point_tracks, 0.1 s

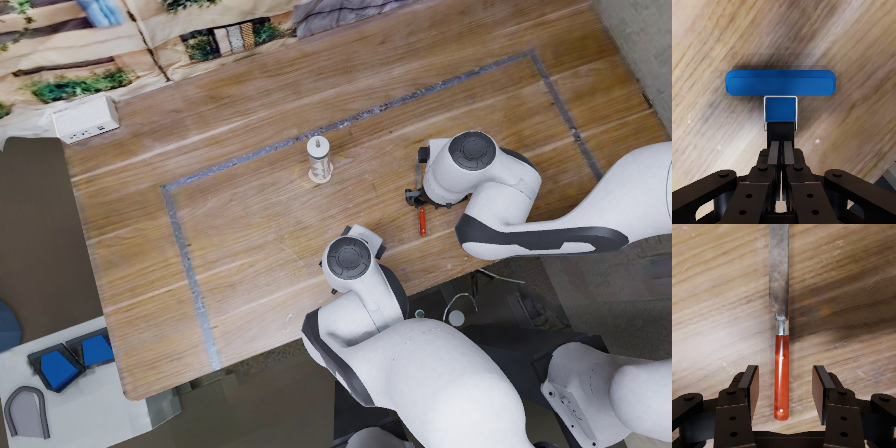R 215 -47 984, 0 21 98, 100 -2 0, 36. L 23 123 972, 1 21 98, 86 50 -12, 1. Camera 1027, 0 -21 -98
0: (441.1, 188.7, 0.867)
1: (416.8, 203.9, 0.984)
2: (440.7, 203.4, 0.984)
10: (346.7, 272.0, 0.855)
11: (349.9, 279.9, 0.971)
12: (341.8, 275.1, 0.973)

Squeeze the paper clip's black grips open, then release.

0: (441.1, 188.8, 0.867)
1: (416.8, 203.9, 0.984)
2: (440.8, 203.5, 0.984)
10: (346.2, 273.4, 0.860)
11: (349.1, 280.7, 0.976)
12: (341.7, 276.3, 0.978)
